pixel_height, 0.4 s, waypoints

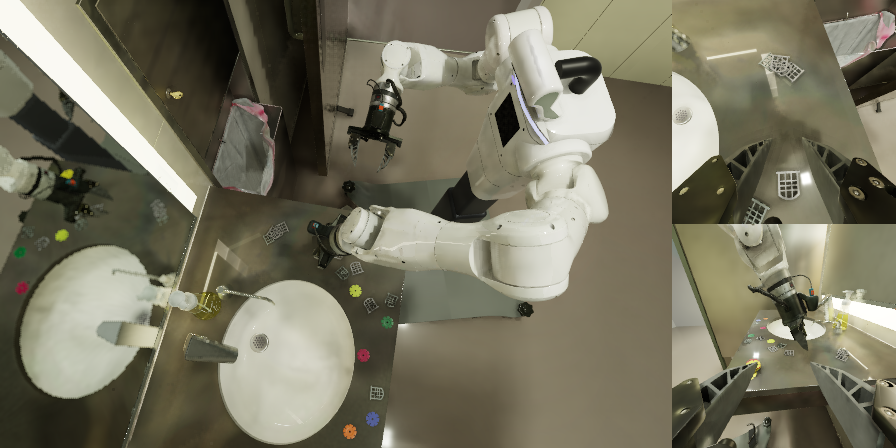R 82 929 464, -26 26 -93, -96 0 27, 58. L -43 1030 278, -39 90 18, 38 -2 92, 40. Camera 1071, 0 95 31, 100 0 0

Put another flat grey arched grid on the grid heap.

R367166142500500500501 L334248035500496500501
